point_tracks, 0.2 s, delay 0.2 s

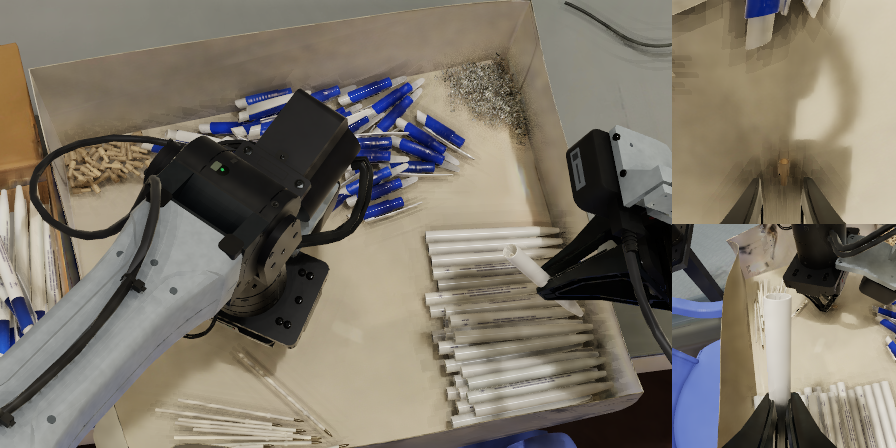R 141 35 703, -83 32 46, -5 -85 52, 8. L -63 64 866, 0 30 95, 92 38 -12, 21. Camera 856, 0 -29 -96
0: (750.3, 217.7, 0.648)
1: (563.2, 300.0, 0.695)
2: (556.5, 260.9, 0.710)
10: (242.4, 265.2, 0.751)
11: (278.6, 316.9, 0.863)
12: (230.1, 295.9, 0.868)

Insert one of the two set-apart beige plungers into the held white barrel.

0: (750.2, 217.6, 0.648)
1: (562.2, 294.4, 0.698)
2: (557.4, 266.4, 0.708)
10: (243.2, 268.6, 0.754)
11: (279.4, 319.9, 0.865)
12: (231.0, 297.6, 0.871)
